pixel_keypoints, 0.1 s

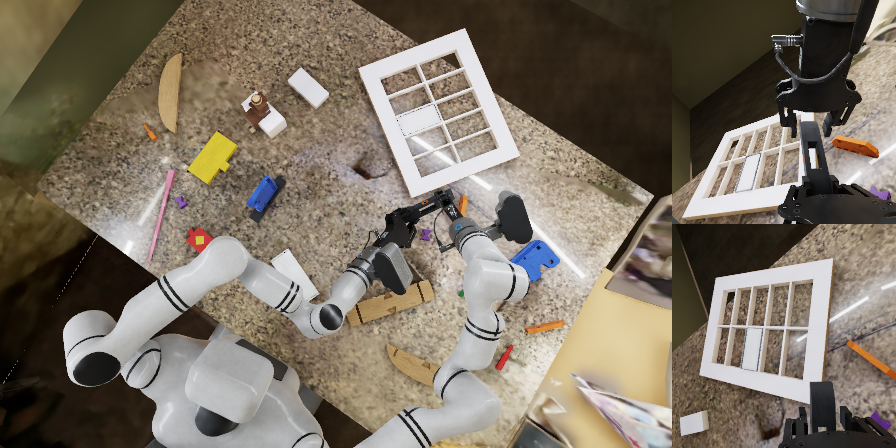R 233 -45 1014, -7 -41 91, 44 80 39, 40. L 167 -18 1036, 58 -59 57, 44 81 39, 26. Camera 1163, 1 -11 -99

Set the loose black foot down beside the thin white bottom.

R622501506601453507610483504 L547538500576494495573483505
